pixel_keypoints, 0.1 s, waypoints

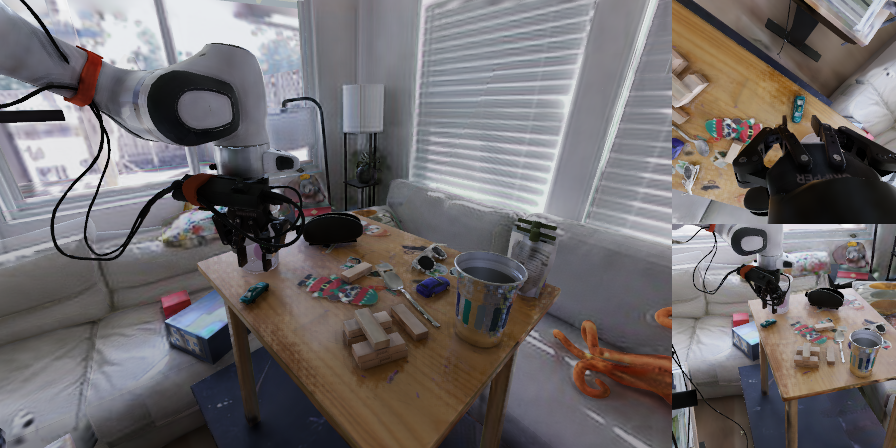R -151 72 564, -1 92 38, -96 -12 26, 47. Camera 355, -3 -92 -38

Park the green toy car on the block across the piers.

R407478510430571508403563513
